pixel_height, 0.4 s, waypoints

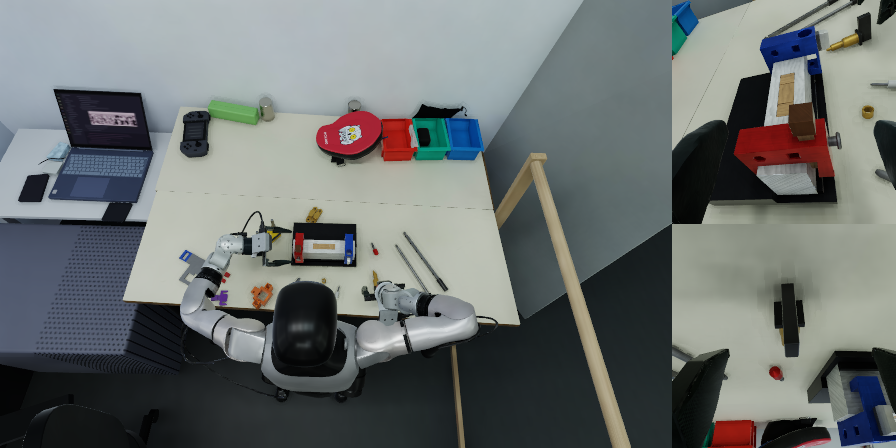R 152 1065 361, -8 89 44, -99 -3 -11, 81. L -116 996 463, 94 31 15, 5 29 -95, 81. Camera 1126, 2 88 48, 100 -2 0

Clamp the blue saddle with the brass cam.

R381291053499495495501 L288246130500500500501
